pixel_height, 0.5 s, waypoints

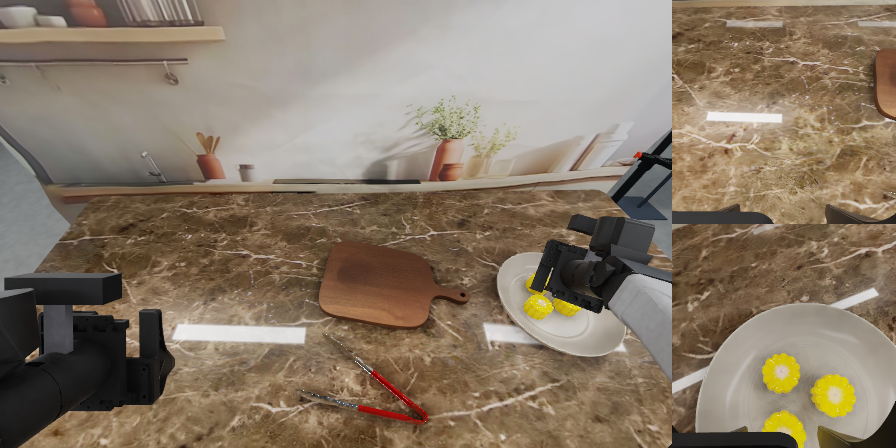R 443 546 322, 31 75 58, 89 0 -46, 60. L -258 421 138, 0 71 70, 100 0 0, 74. Camera 625, 0 73 69, 100 0 0

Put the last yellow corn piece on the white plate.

R568281143499499501501 L140366204500499499501
